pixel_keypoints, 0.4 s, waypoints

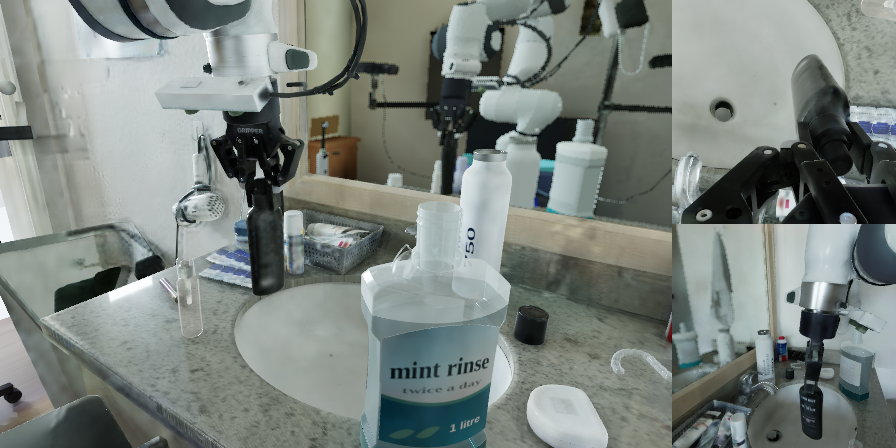R -103 -35 620, 6 90 42, -92 -12 38, 32. Camera 363, 0 -94 -33

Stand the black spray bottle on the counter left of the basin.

R370337546391456559379455536
